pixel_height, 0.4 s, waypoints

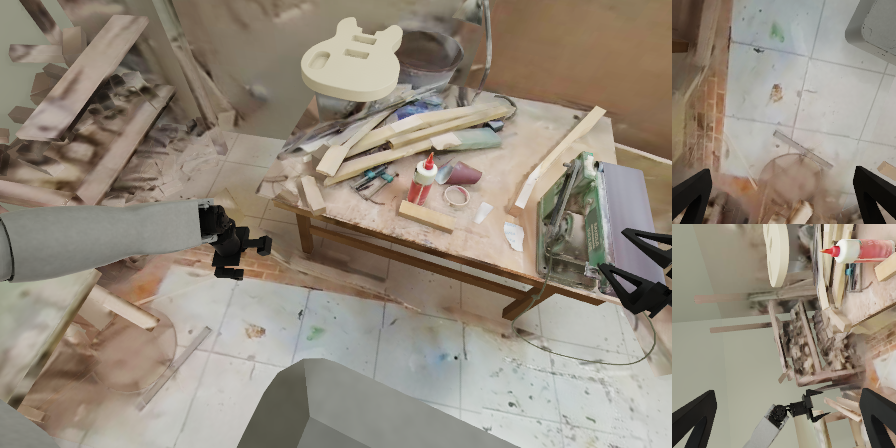R 471 493 252, -50 26 83, 13 97 -22, 89. L -252 803 384, 10 100 0, -2 0 -100, 89. Base. Head 24 58. Camera 968, 0 85 53, 100 0 0

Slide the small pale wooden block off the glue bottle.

L241262165500500500500 B515487486
